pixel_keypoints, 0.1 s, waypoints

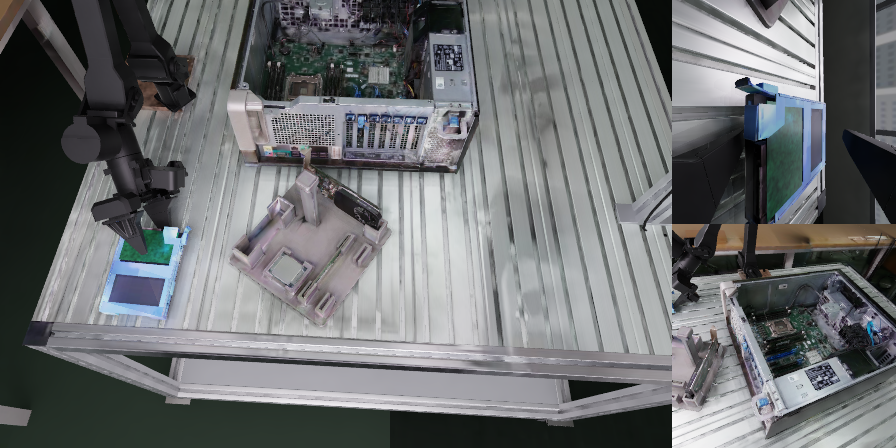R -309 27 777, 27 94 20, -8 23 -97, 86. Camera 749, 0 -46 -89

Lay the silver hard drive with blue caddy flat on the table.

R295424500335511503306539504
